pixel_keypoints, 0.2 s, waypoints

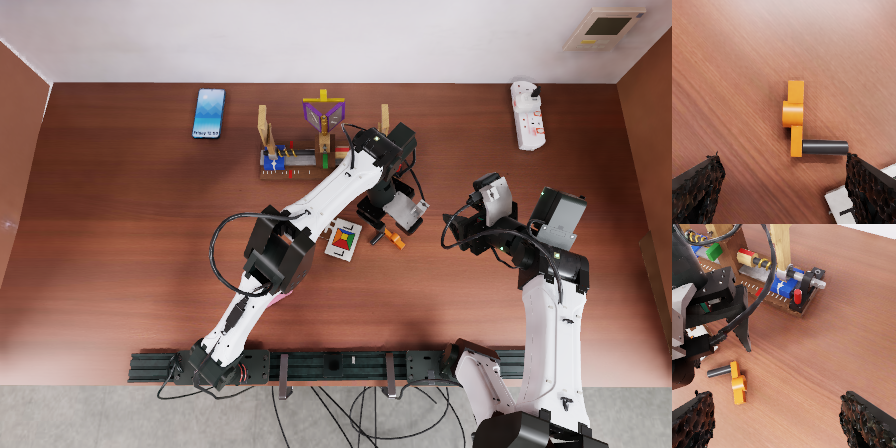R 246 -25 738, -44 -40 80, 85 -46 24, 62. L 126 -11 858, 31 54 78, -70 69 -19, 64. Camera 903, 0 -31 -95

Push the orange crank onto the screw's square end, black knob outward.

R674520500608495500640467500 L545452515541519512568480516
